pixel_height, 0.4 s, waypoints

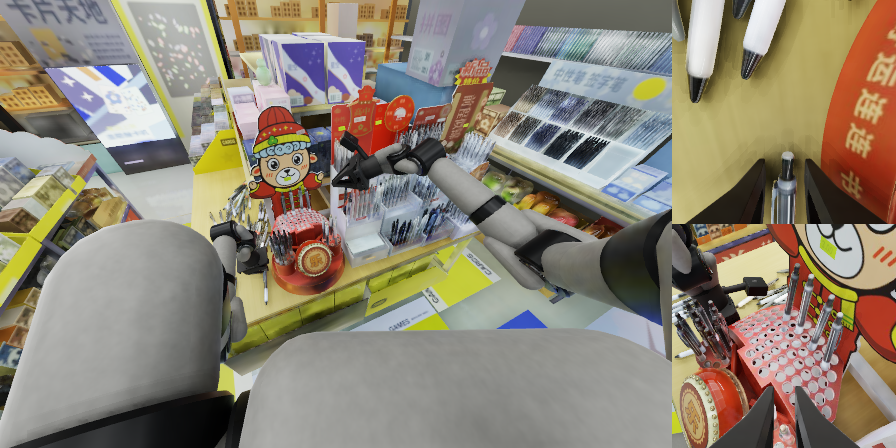R 6 345 515, -84 53 10, 13 1 99, 11. L -249 661 427, 18 97 19, 94 -22 26, 20. Base. Camera 676, 1 71 71, 100 -2 0

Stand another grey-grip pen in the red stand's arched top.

R336182332500500500501 L264269014500500500480
